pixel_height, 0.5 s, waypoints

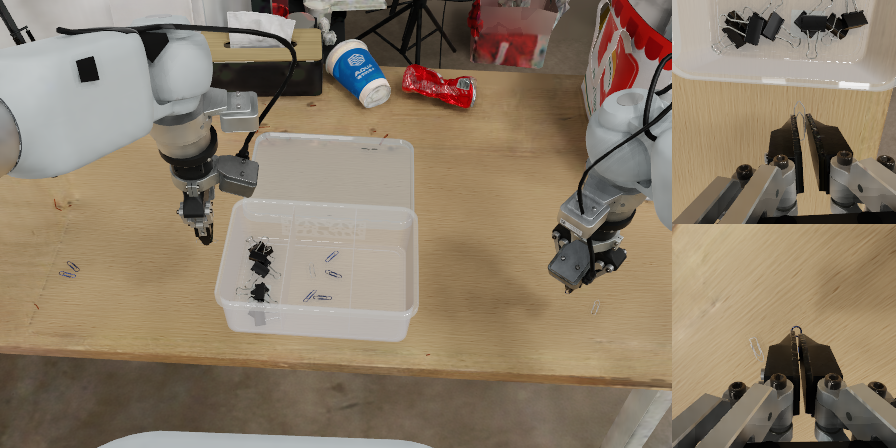R 340 803 588, 6 100 8, -73 -1 68, 6. L -166 741 621, -1 100 6, 6 6 -100, 6. Camera 865, 1 75 66, 100 -1 0

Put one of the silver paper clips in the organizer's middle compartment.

R546279075503500500494 L310237116504526500494
